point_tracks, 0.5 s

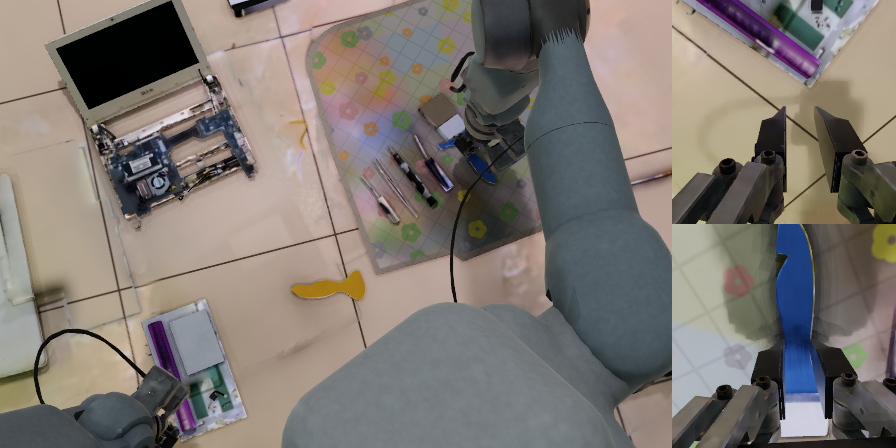R 249 -136 1508, 1 21 98, -81 57 -12, 18. L -273 316 1284, 0 20 98, 83 55 -11, 18. Camera 1467, 0 -20 -98
0: (480.6, 130.0, 1.390)
1: (477.8, 145.1, 1.510)
2: (461.8, 156.5, 1.505)
10: (145.9, 427.3, 1.166)
11: (173.1, 431.0, 1.281)
12: (153.7, 417.1, 1.286)

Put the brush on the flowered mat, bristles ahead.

0: (480.9, 129.5, 1.390)
1: (480.1, 142.8, 1.510)
2: (459.7, 157.3, 1.505)
10: (145.9, 427.3, 1.166)
11: (173.1, 430.9, 1.281)
12: (153.9, 417.2, 1.286)
